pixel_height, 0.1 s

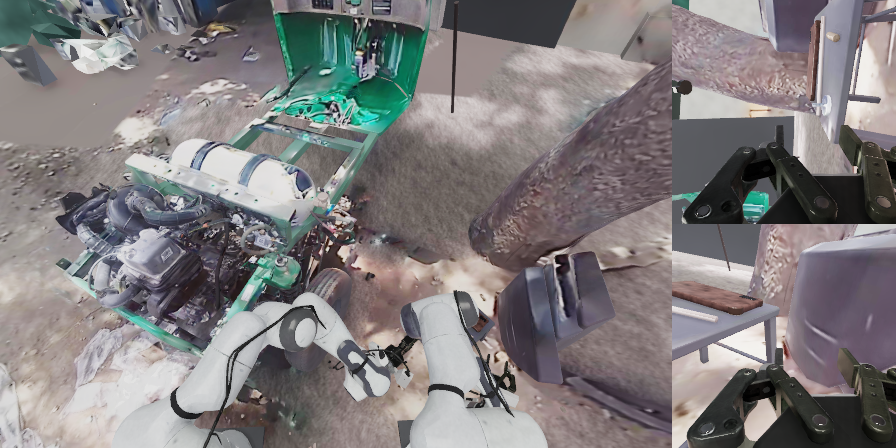R 582 1231 334, 47 10 88, 88 -12 -46, 57. L 287 1173 417, 81 0 59, 0 100 0, 57. Camera 1427, -2 76 64, 100 3 0

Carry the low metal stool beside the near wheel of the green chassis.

R494362173495499498501 L419334254500500500501
